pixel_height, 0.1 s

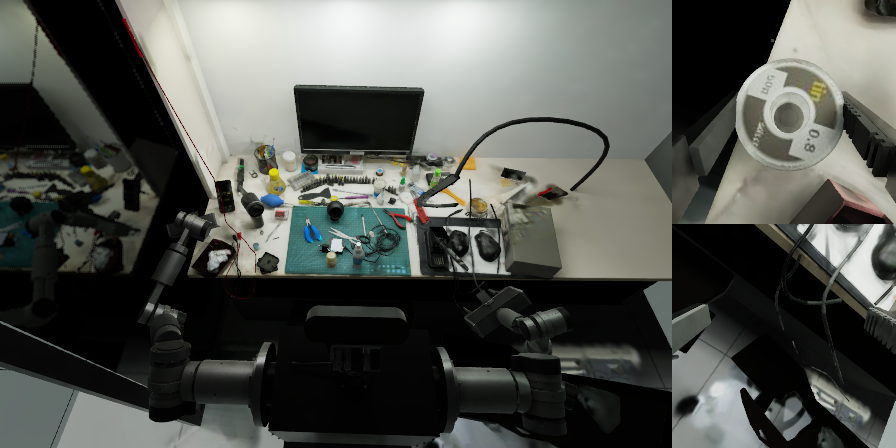R 432 1069 446, 1 82 57, 82 -34 47, 92. L -528 1150 779, -15 86 48, 95 0 31, 54. Camera 1200, -1 82 57, 100 1 0

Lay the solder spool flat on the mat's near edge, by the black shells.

R478301131500500500500 L200225095501500501459
